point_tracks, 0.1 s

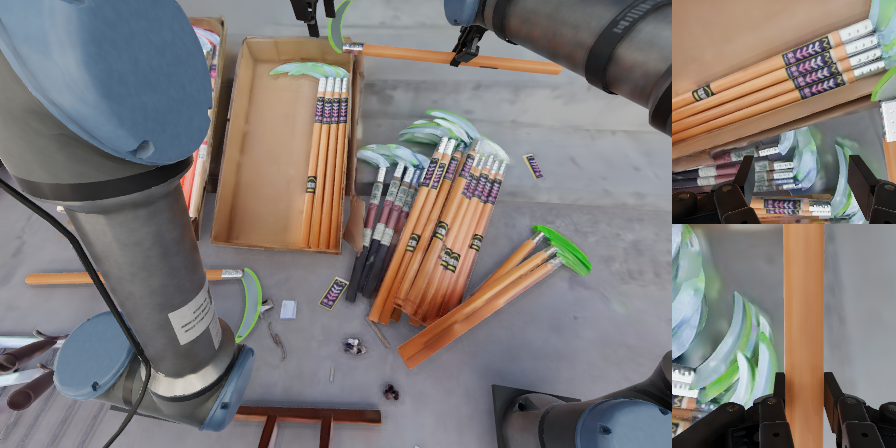R 297 -413 747, -10 20 97, 19 -96 22, 27. L -28 -418 632, 15 47 87, 47 -81 36, 64. Camera 738, 0 -54 -84
0: (484.7, 13.6, 0.630)
1: (455.6, 64.5, 0.741)
2: (457.5, 48.6, 0.752)
10: (309.5, -48.1, 0.528)
11: (332.0, 12.5, 0.647)
12: (312.4, 35.6, 0.617)

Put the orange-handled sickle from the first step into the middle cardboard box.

0: (457.9, 22.3, 0.608)
1: (432.7, 67.0, 0.724)
2: (434.5, 59.9, 0.727)
10: (317.5, -47.0, 0.540)
11: (339.1, 11.9, 0.658)
12: (324.1, 33.9, 0.630)
